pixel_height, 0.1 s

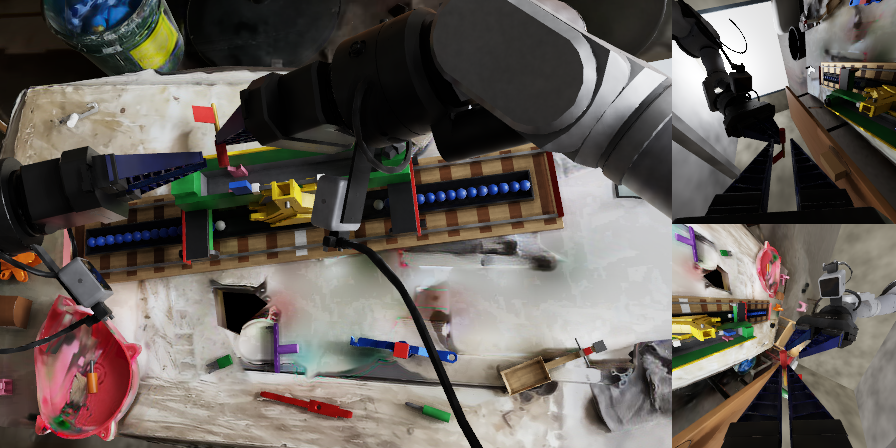R -195 533 238, -85 52 -4, -50 -84 -22, 9. L -227 535 217, 95 21 21, -24 96 16, 26. Camera 855, -16 95 27, 99 17 0

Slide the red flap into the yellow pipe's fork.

R228140322500500500491 L203165316499500500499
